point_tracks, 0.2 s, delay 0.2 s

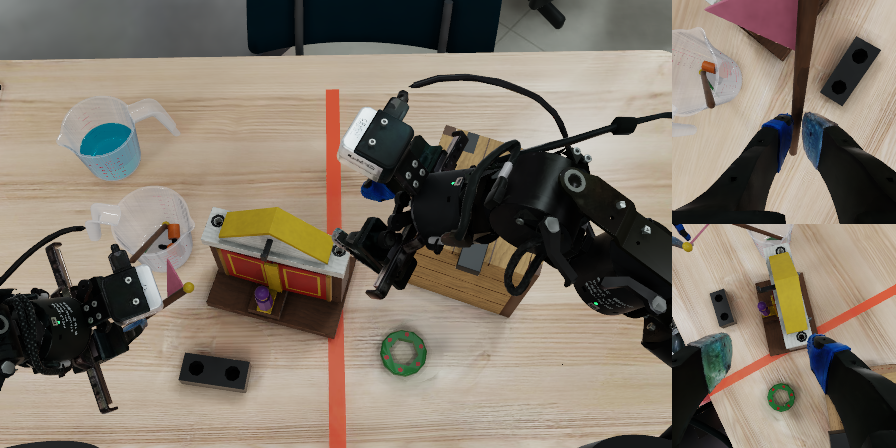R 16 -8 637, -63 4 78, 46 -78 41, 47. L -206 98 738, 38 3 92, 39 90 -19, 7. Camera 865, 0 -43 -90
0: (455.9, 207.5, 0.544)
1: (336.8, 244.7, 0.623)
2: (370.8, 186.4, 0.651)
10: (50.9, 330.6, 0.628)
11: (142.1, 330.4, 0.736)
12: (133.5, 306.5, 0.741)

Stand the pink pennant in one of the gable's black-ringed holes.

0: (455.4, 207.9, 0.543)
1: (336.0, 245.6, 0.623)
2: (370.6, 186.2, 0.651)
10: (53.4, 309.0, 0.616)
11: (163.0, 288.4, 0.713)
12: (153.7, 271.6, 0.717)
